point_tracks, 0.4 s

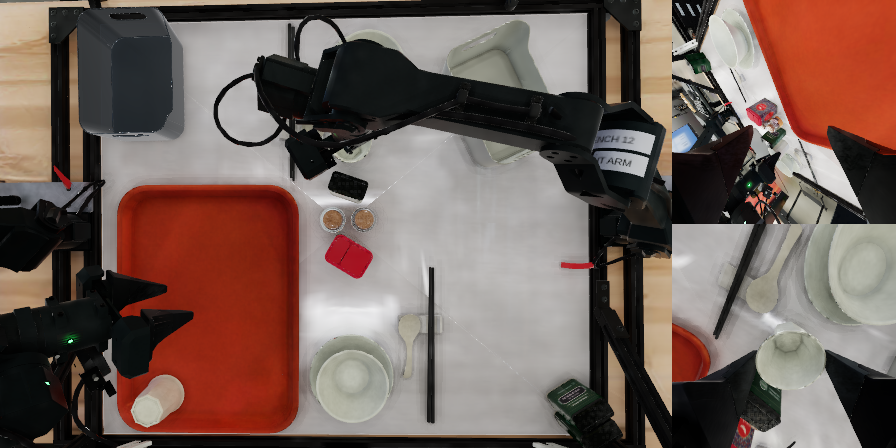R 21 -128 622, 0 -1 100, 86 -52 0, 65. L -223 105 547, 70 -9 71, -69 -33 64, 74. Camera 697, -3 0 -100
0: (353.4, 121.1, 0.502)
1: (325.9, 154.6, 0.622)
2: (373.4, 126.0, 0.622)
10: (66.2, 325.9, 0.462)
11: (156.2, 286.9, 0.577)
12: (186.6, 318.8, 0.517)

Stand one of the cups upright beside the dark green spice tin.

0: (349.9, 122.9, 0.515)
1: (336.6, 149.1, 0.635)
2: (361.2, 134.5, 0.634)
10: (59.4, 417.8, 0.455)
11: (114.3, 363.4, 0.583)
12: (167.9, 389.3, 0.556)
